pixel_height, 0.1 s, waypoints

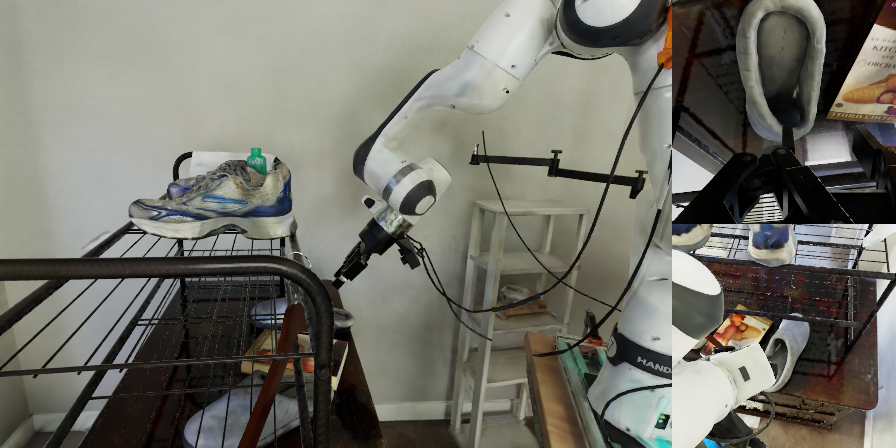R 24 366 819, -60 80 3, -9 -3 -100, 49. Camera 512, 1 27 96, 100 -5 0

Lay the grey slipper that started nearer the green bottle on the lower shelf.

R340284124506502512499
